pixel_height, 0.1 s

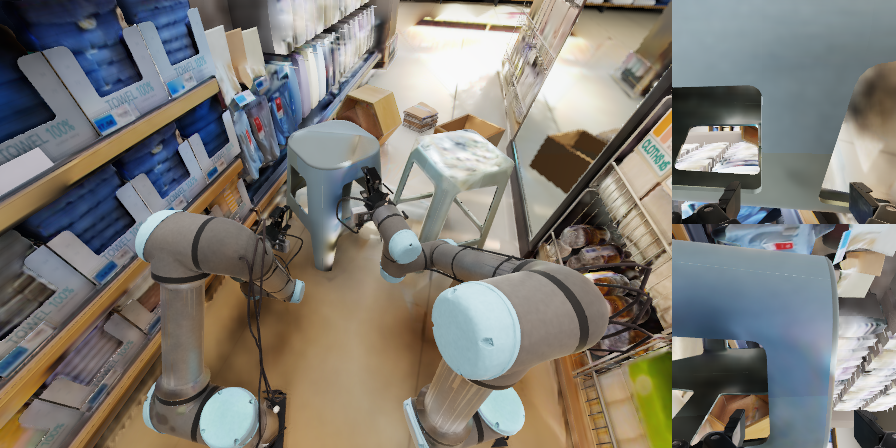R 85 542 702, -27 4 96, -2 -100 4, 88. L -190 750 746, 37 15 92, -7 99 -13, 87. Camera 969, 0 73 68, 100 1 0

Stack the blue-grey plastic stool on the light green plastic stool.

R362179429502499501499 L289216216501499498500
